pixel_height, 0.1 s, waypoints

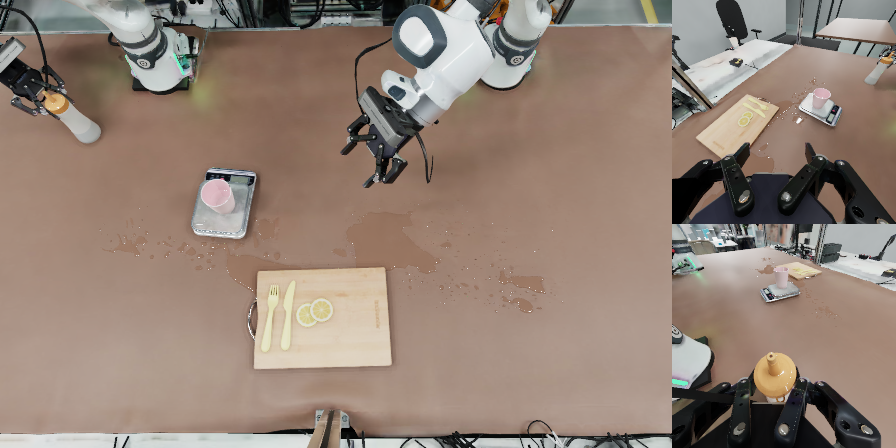R -756 910 655, 62 71 -35, -49 0 -87, 52. L 26 780 399, -63 68 -37, -51 0 86, 85. Camera 1036, -2 94 33, 100 2 0

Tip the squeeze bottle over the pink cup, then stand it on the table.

R062109129500501500460 L354170257501501500500
